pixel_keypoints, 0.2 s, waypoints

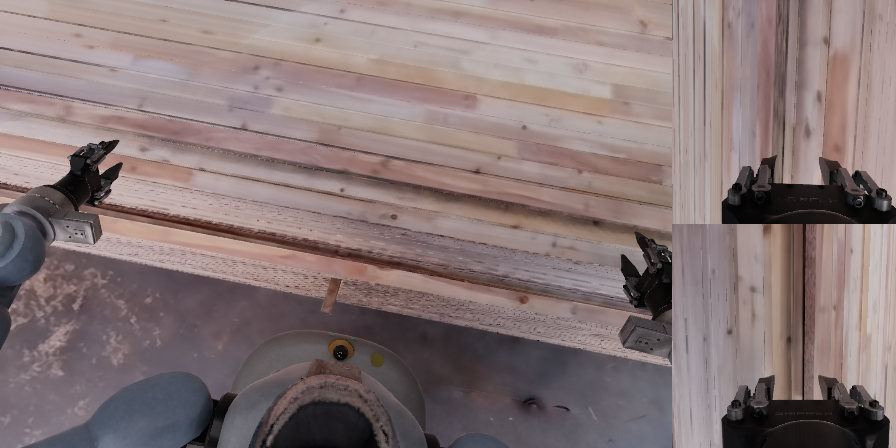R 511 40 823, 15 -54 83, 12 -82 -56, 49. L -399 -128 867, 13 -55 83, -13 82 56, 46. Camera 1628, 0 -25 -97

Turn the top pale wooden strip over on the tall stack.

R812603528780544514798506510 L253447525291408512285368508
